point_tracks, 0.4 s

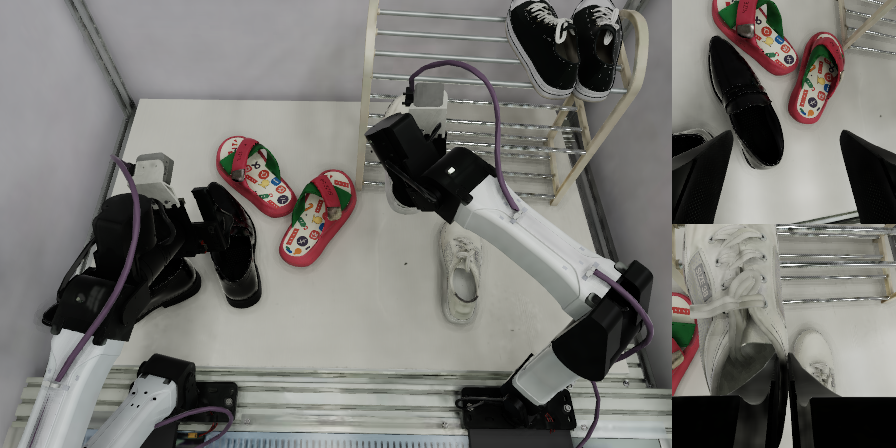R 155 -108 852, 24 -47 85, 97 6 -25, 5. L -219 -7 803, 20 -54 82, 96 -6 -27, 87. Camera 975, 0 -50 -86
0: (418.9, 190.3, 0.750)
1: (418.8, 161.4, 0.855)
2: (433.2, 161.7, 0.849)
10: (165.3, 264.1, 0.705)
11: (230.7, 217.5, 0.789)
12: (172.6, 221.4, 0.818)

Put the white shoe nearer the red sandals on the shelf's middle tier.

0: (416.8, 152.9, 0.790)
1: (414.6, 133.7, 0.898)
2: (425.8, 133.4, 0.894)
10: (165.3, 264.0, 0.705)
11: (230.7, 217.4, 0.788)
12: (172.6, 221.3, 0.818)
